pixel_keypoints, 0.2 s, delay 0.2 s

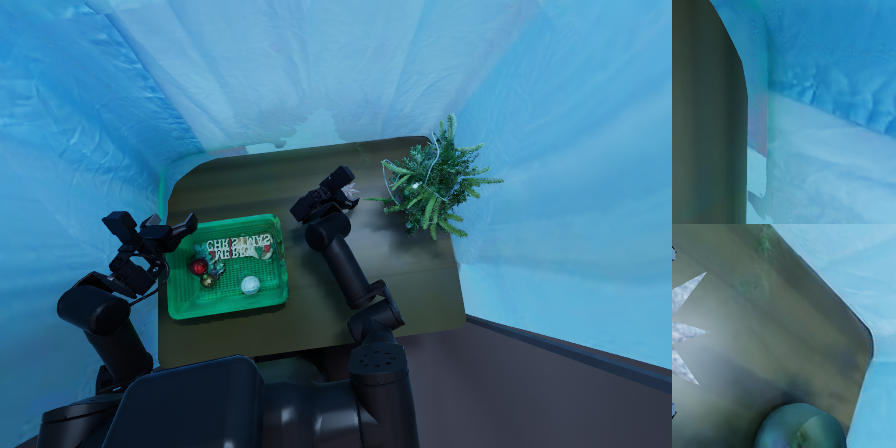R 39 -115 919, 55 -31 78, 60 79 -11, 84. L -436 -30 788, 12 -70 70, 98 -1 -18, 107. Camera 971, 0 -18 -98

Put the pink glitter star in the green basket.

R488465494500435493517464497 L320532500364483500325484500
